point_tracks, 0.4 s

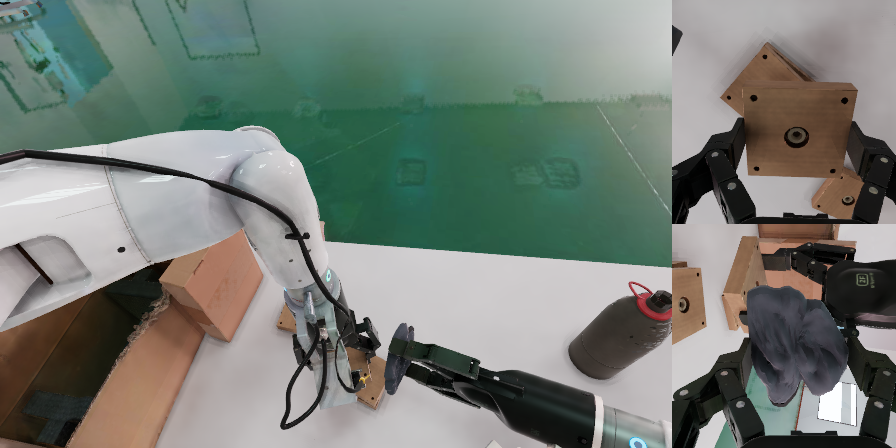R 95 200 519, -84 -13 53, -32 -68 -66, 73. L 15 239 594, 18 67 72, -97 24 2, 79. Camera 712, -12 -65 -75
0: (484.3, 387.7, 0.455)
1: (404.9, 369.6, 0.550)
2: (392.8, 343.2, 0.488)
10: (330.8, 331.5, 0.508)
11: (316.6, 369.4, 0.595)
12: (372.4, 356.1, 0.593)

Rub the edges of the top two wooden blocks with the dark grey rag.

0: (457.9, 381.4, 0.466)
1: (381.8, 359.9, 0.548)
2: (373.6, 344.8, 0.513)
10: (309.5, 323.7, 0.500)
11: (314.5, 366.8, 0.579)
12: (344.4, 348.8, 0.589)
